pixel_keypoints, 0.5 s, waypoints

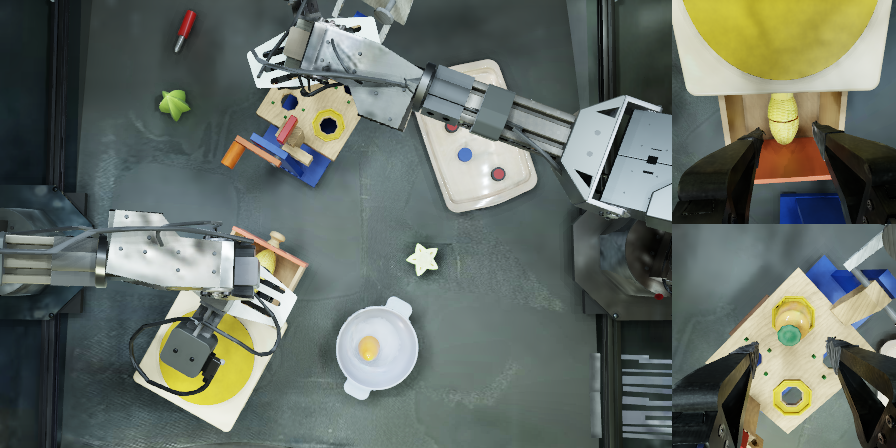R -32 -217 726, -10 -27 96, 96 -27 2, 52. L -124 82 729, -8 22 97, -89 -46 3, 37. Camera 856, 0 -6 -100

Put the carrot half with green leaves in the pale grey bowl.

R482251567450264557502243556 L399573500388575500429607500
